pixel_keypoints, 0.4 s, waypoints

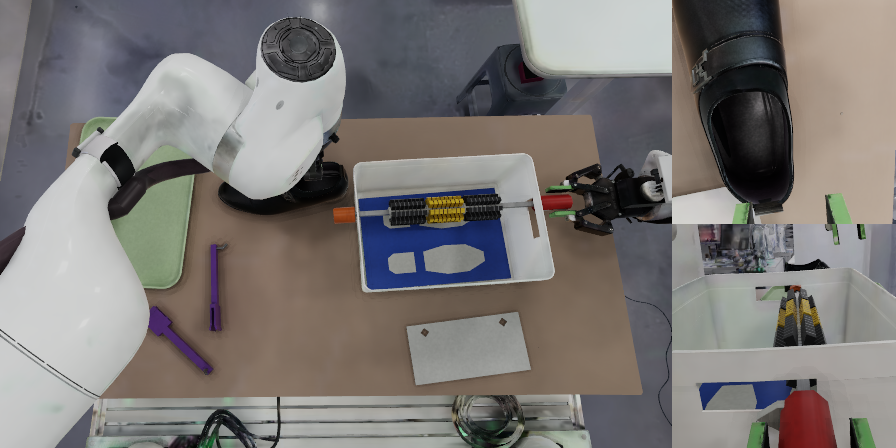R 421 -42 778, -100 5 -2, -5 -98 21, 44. L -38 -127 708, 0 10 99, -4 -99 10, 36. Camera 847, 0 -23 -97

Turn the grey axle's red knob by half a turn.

R780463501721489501715445500 L481355499483363500485414500
